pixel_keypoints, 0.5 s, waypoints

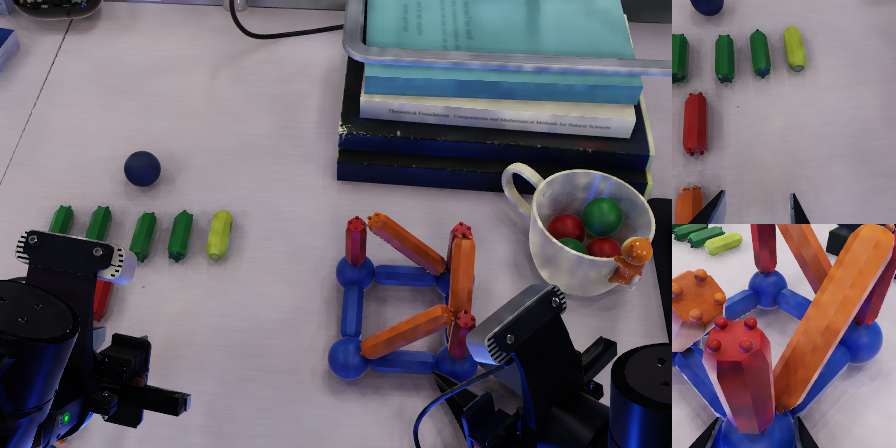R 98 113 672, -61 -30 74, 76 -50 42, 34. L -162 89 643, 22 -19 96, 97 17 -19, 31. Camera 609, 0 -64 -77

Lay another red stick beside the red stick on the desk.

R751828500616727511633705490 L344669615492603529443542552
